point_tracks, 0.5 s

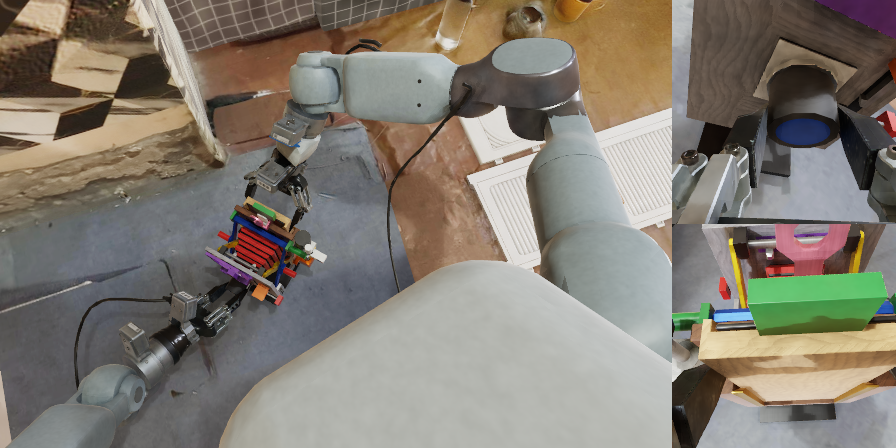R -133 -8 1012, -35 78 53, -87 -48 12, 95. L -204 132 1046, 59 -52 62, 80 31 -51, 42. Camera 1202, 0 -29 -96
0: (286.6, 169.3, 0.949)
1: (293.6, 233.9, 1.005)
2: (243.7, 206.2, 1.019)
10: (190.8, 327.0, 0.972)
11: (246.7, 294.7, 1.030)
12: (225.2, 283.4, 1.062)

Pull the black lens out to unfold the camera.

0: (286.6, 169.4, 0.949)
1: (291.0, 232.5, 1.006)
2: (246.3, 207.6, 1.019)
10: (183.5, 338.4, 0.966)
11: (238.0, 304.3, 1.028)
12: (220.9, 295.0, 1.053)
